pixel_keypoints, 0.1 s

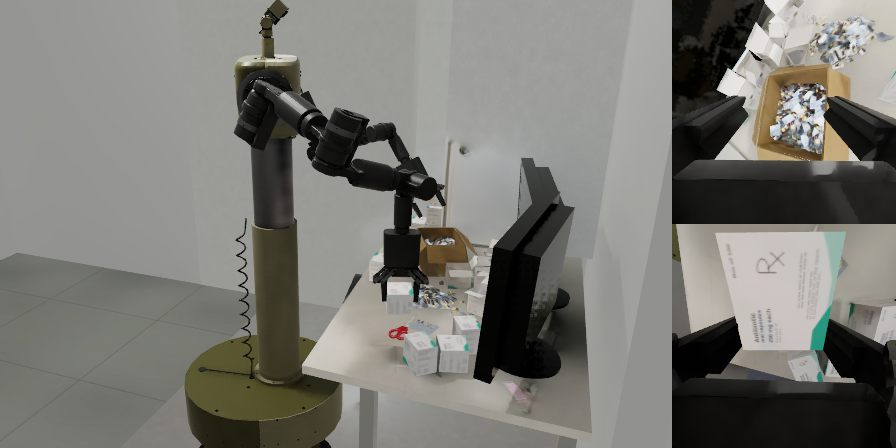R 175 208 1636, 1 94 35, 100 2 -7, 72. L 341 -42 2103, 44 88 -20, -90 44 -2, 78. Base. Camera 888, 0 -94 -34

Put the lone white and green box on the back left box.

R567553499551612500581615498
